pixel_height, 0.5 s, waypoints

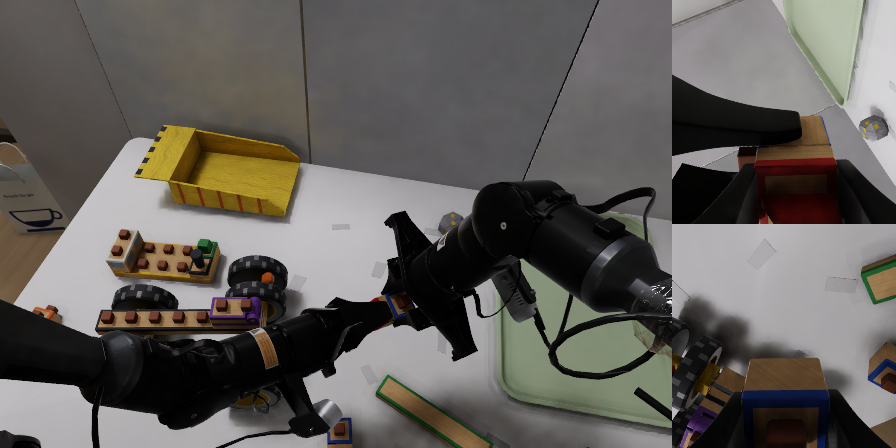R 73 518 292, -36 92 15, 40 29 -87, 31. L 44 519 274, 84 27 46, -38 91 16, 31. Camera 693, 0 78 62, 100 0 0

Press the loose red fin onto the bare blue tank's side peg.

R398305174501501500469 L374319174500500500520
